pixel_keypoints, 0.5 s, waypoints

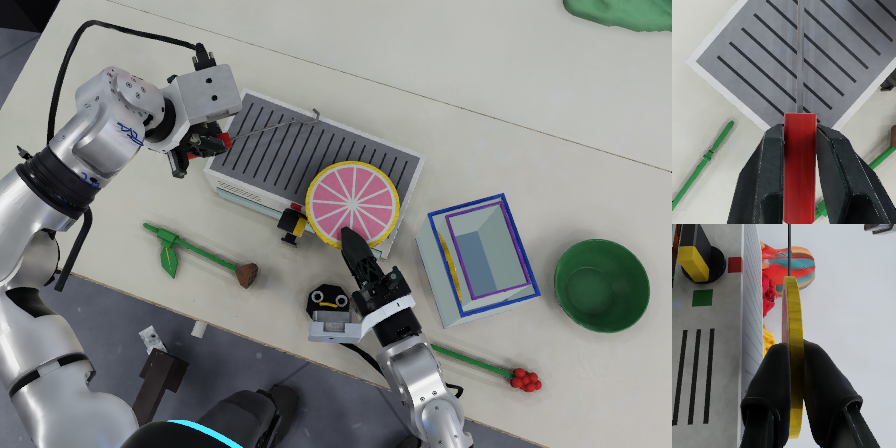R 13 15 727, -46 -85 25, 5 -31 -95, 6. L -138 -98 742, 44 10 89, 32 91 -25, 17. Camera 827, 0 -26 -96

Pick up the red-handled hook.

R652666369590509362603497375 L311338500386392501380361499
